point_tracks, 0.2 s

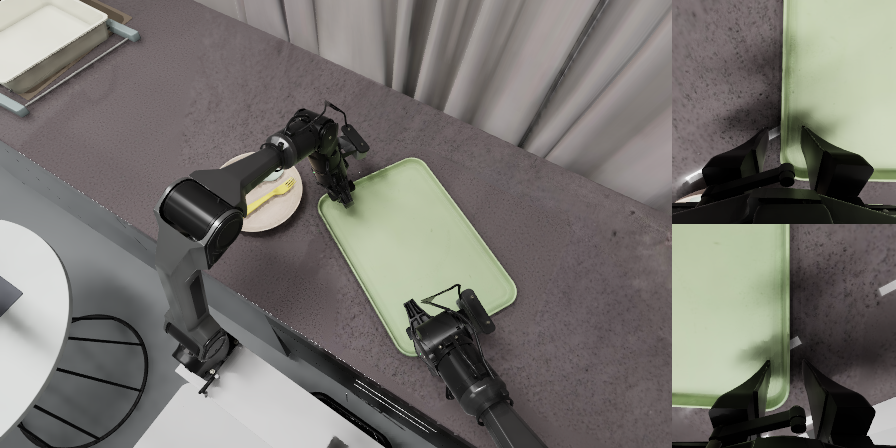R 171 220 774, 14 32 94, 46 82 -35, 39. L 1 -70 921, 18 37 91, 47 78 -41, 42. Camera 802, 0 -46 -89
0: (436.5, 342.7, 0.661)
1: (422.7, 331.8, 0.784)
2: (440.5, 362.1, 0.763)
10: (325.3, 162.7, 0.812)
11: (343.5, 202.0, 0.908)
12: (329.8, 180.4, 0.933)

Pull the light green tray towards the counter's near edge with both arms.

0: (434.8, 344.8, 0.673)
1: (421.5, 334.0, 0.795)
2: (438.7, 363.6, 0.775)
10: (325.5, 167.1, 0.825)
11: (342.7, 205.8, 0.922)
12: (329.5, 184.4, 0.947)
